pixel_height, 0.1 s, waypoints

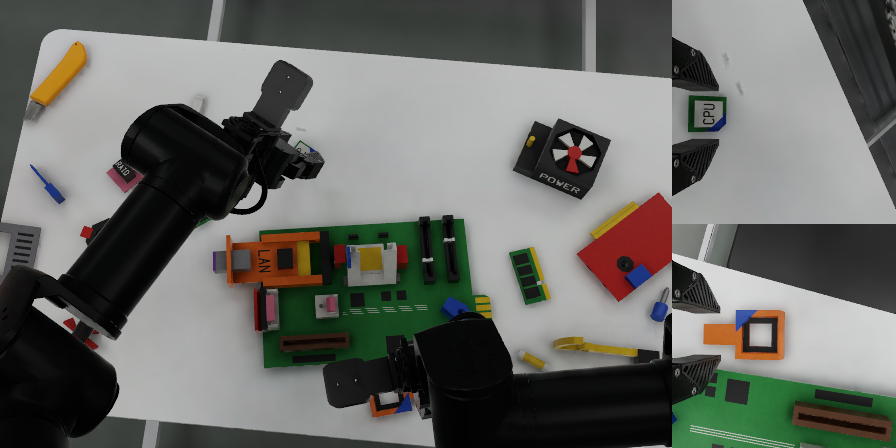R 113 1100 132, 0 100 1, -19 -1 98, 38. L -56 1110 470, 30 86 41, 81 0 -58, 45. Camera 1158, 0 95 31, 100 0 0

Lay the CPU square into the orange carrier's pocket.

R423383063500501500502 L298151048500500500501
